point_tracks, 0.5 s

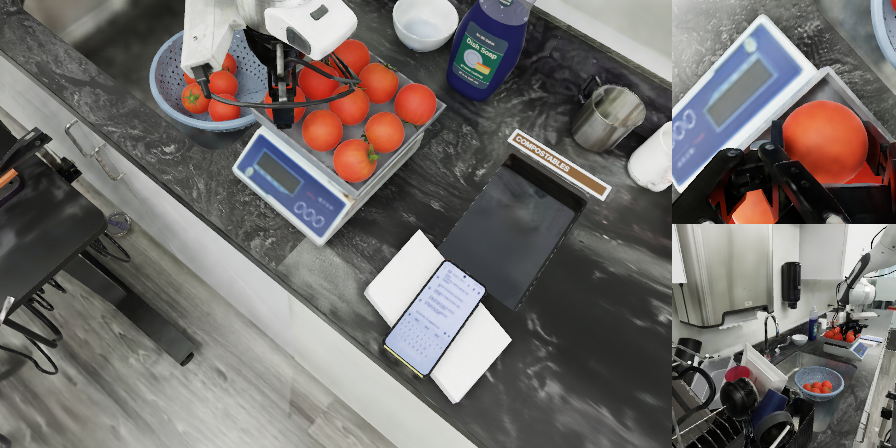R -75 -169 682, -7 40 91, -7 -91 40, 57. Camera 672, 6 -41 -91
0: (280.4, 41.4, 0.572)
1: (284.1, 127.7, 0.666)
2: (282.6, 83.1, 0.697)

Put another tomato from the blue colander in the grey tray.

0: (285.4, 44.1, 0.578)
1: (288.7, 118.0, 0.679)
2: (287.9, 96.3, 0.695)
